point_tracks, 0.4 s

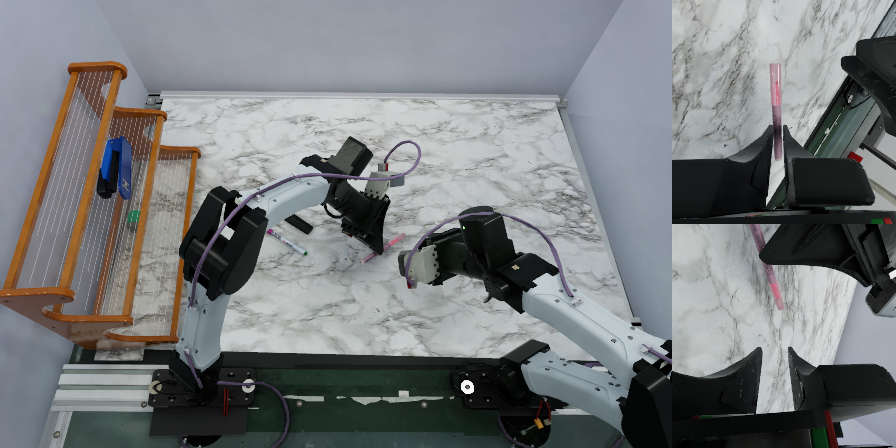R 197 43 945, -54 -10 84, -17 -96 -23, 33. L 88 48 982, 67 50 55, 53 21 -83, 11. Camera 951, 0 -49 -87
0: (479.4, 254.3, 0.845)
1: (434.0, 257.2, 0.951)
2: (430.9, 232.6, 0.939)
10: (340.1, 217.7, 0.916)
11: (382.1, 248.3, 0.969)
12: (373.4, 244.8, 0.995)

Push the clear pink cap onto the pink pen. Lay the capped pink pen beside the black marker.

0: (494.1, 254.9, 0.838)
1: (448.5, 253.5, 0.948)
2: (453.5, 227.7, 0.941)
10: (332.4, 215.1, 0.901)
11: (367.3, 235.0, 0.987)
12: (359.4, 234.4, 0.999)
